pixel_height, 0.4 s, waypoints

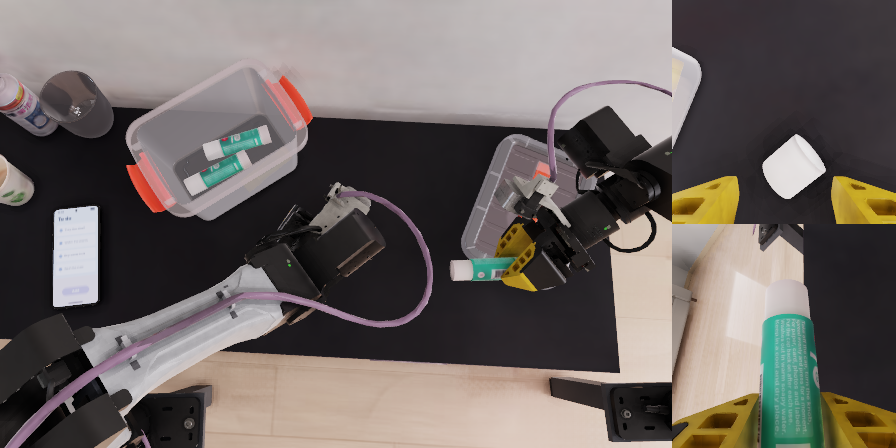R 220 620 91, -76 45 -47, -1 71 70, 29. L -28 720 166, 3 83 55, 82 30 -49, 46. Camera 771, 0 97 23, 100 0 0

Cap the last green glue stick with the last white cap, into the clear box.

R507269151500500500471 L316228068479542501501
